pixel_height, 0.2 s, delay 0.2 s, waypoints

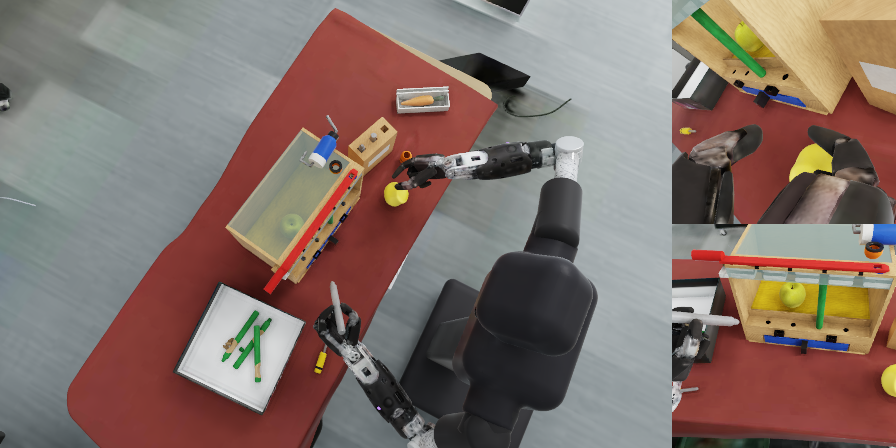R 161 1293 427, -83 42 -37, -5 60 80, 37, tips 19 9 142, 21 71 146, 4 36 87, -12 31 84, -31 30 83. L 2 1175 87, 6 -77 63, -99 -14 -7, 14, tips 14 24 139, 12 63 144, 15 37 84, 30 31 80, 47 27 75. Camera 1409, 0 97 23, 100 0 0

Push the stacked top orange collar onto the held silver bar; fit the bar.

R414156096558498493507t500500500i500500500 L337308233500500500486t500500500i500500500
